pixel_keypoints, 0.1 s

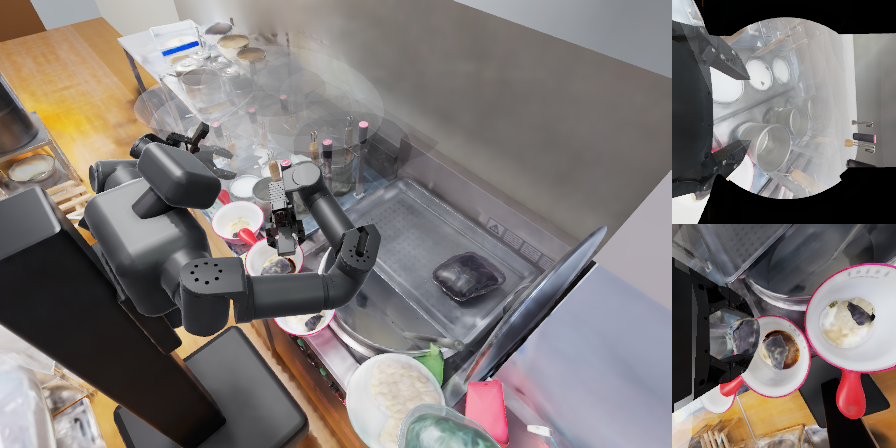R -159 63 1187, -2 50 87, -99 13 -10, 69. L -368 -213 1421, 79 20 58, 27 74 -62, 108. Camera 1078, 0 -66 -76

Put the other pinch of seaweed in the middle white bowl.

R432515486451538490421550478
